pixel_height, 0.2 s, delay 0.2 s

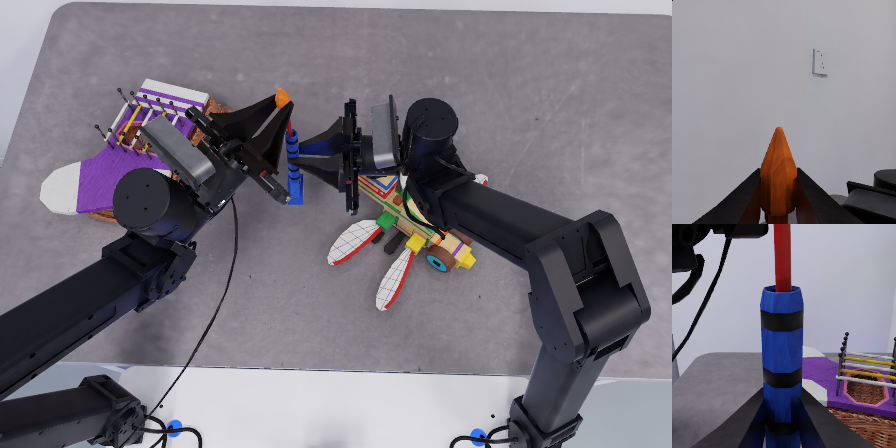R -54 598 360, -100 -2 -1, -1 1 100, 16. L -64 481 356, 67 -29 68, 71 -1 -70, 15. Camera 824, 0 92 39, 100 0 0

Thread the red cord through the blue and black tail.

R296155226500500500484 L282116324501500500485
